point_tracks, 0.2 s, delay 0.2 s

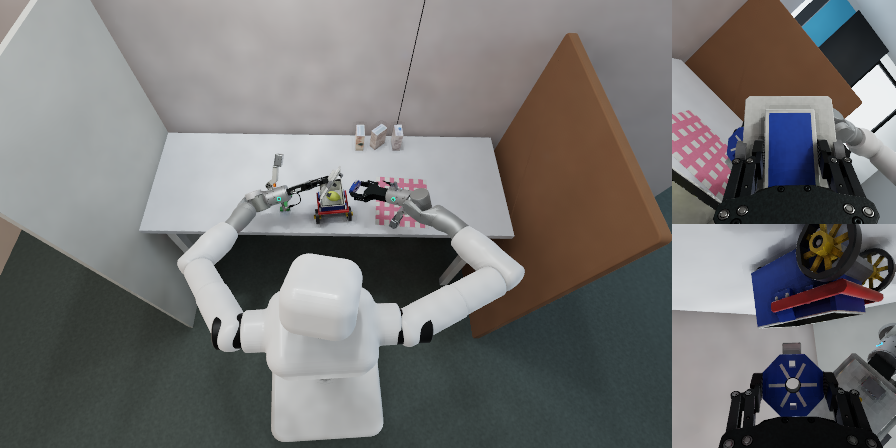R 81 -126 1301, -74 -22 63, -60 65 -47, 56. L -37 -154 1244, 95 -29 -13, -6 25 -97, 48. Camera 1245, 1 -46 -89
0: (385.7, 195.1, 1.225)
1: (364.2, 183.1, 1.318)
2: (352.3, 195.7, 1.283)
10: (293.2, 190.1, 1.260)
11: (324.5, 181.1, 1.211)
12: (326.2, 178.5, 1.277)

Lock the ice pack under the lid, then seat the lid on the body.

0: (382.3, 198.8, 1.211)
1: (353.2, 188.2, 1.273)
2: (348.8, 194.8, 1.255)
10: (293.1, 190.1, 1.260)
11: (325.0, 180.2, 1.233)
12: (325.6, 179.3, 1.255)
